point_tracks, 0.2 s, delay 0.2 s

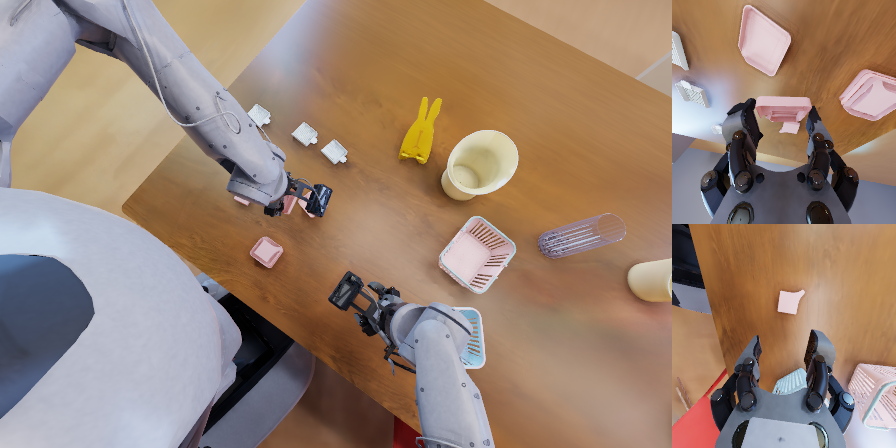R 69 176 726, -35 -1 94, 58 -78 21, 65. L -132 -61 812, 3 11 99, -34 94 -10, 63. Camera 847, 1 -25 -97
0: (394.9, 318.4, 0.613)
1: (355.9, 319.4, 0.717)
2: (377.5, 287.6, 0.735)
10: (272.3, 189.2, 0.693)
11: (277.0, 215.2, 0.809)
12: (288.8, 184.2, 0.816)

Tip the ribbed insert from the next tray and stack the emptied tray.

0: (394.9, 318.4, 0.614)
1: (355.9, 319.6, 0.717)
2: (377.6, 287.5, 0.735)
10: (234.9, 192.5, 0.690)
11: (257.8, 217.6, 0.802)
12: (262.1, 190.7, 0.810)
